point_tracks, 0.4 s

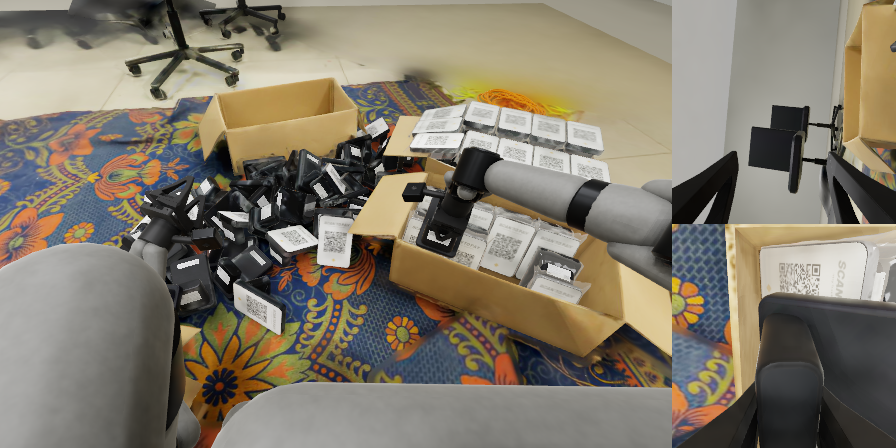R 242 18 752, -2 59 81, 44 -72 54, 32. L -282 -66 660, 34 -79 50, 5 55 84, 56. Base. Camera 779, 2 -69 -72
0: (460.2, 197.2, 0.655)
1: (439.8, 240.4, 0.738)
2: (445.9, 223.7, 0.766)
10: (157.5, 240.0, 0.600)
11: (201.8, 202.1, 0.692)
12: (186.2, 177.9, 0.628)
base: (0.000, 0.000, 0.000)

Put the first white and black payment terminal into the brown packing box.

0: (457.6, 204.0, 0.665)
1: (440.2, 240.9, 0.756)
2: (442.5, 234.5, 0.767)
10: (157.4, 240.0, 0.600)
11: (201.8, 202.1, 0.692)
12: (186.2, 177.8, 0.628)
